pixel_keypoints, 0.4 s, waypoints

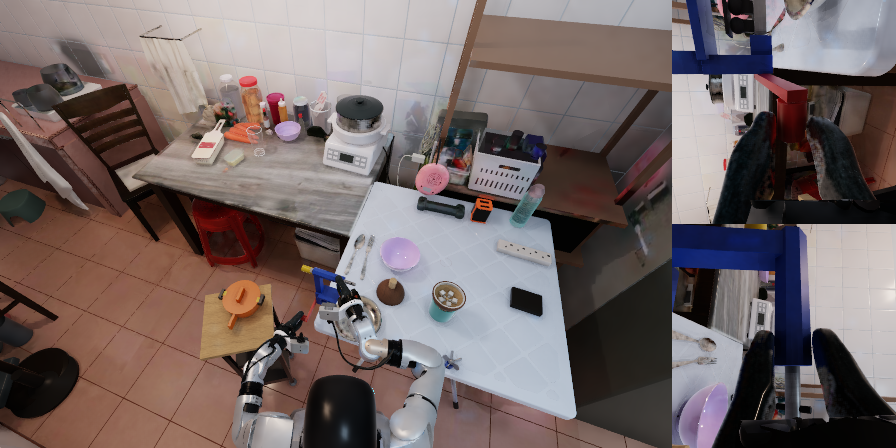R 9 168 907, -37 -64 67, -3 -71 -70, 24. L -114 305 1009, 52 -46 72, -7 81 58, 20. Camera 1034, -2 -65 -76

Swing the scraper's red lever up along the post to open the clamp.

R519632493502583480502577497 L441670479465634478465625483
